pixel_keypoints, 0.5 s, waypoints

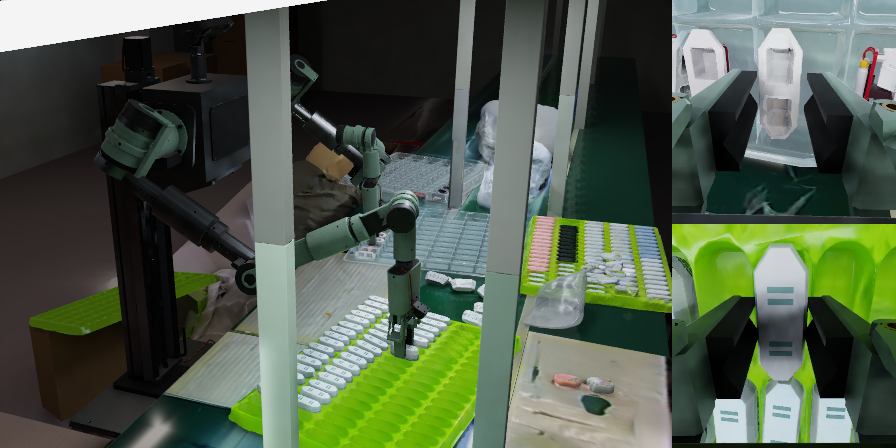R 148 269 1620, 3 93 36, -51 32 -80, 25. L 115 35 2253, 6 83 55, -28 54 -79, 25. Camera 846, 0 -94 -34

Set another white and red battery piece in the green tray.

R567608500572673502561690497 L536467500536524498539510502
